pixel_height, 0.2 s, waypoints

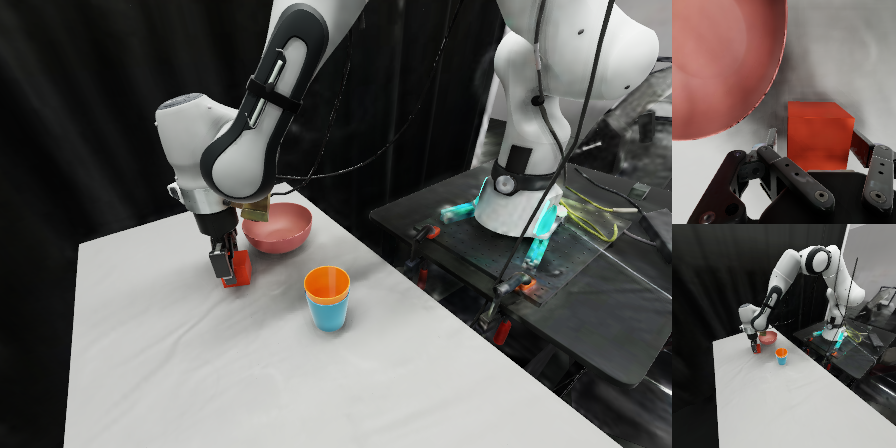R -233 434 469, 0 100 0, 19 0 -98, 78. Camera 459, -2 57 82, 100 3 0

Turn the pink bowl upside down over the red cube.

R232265040500500500499
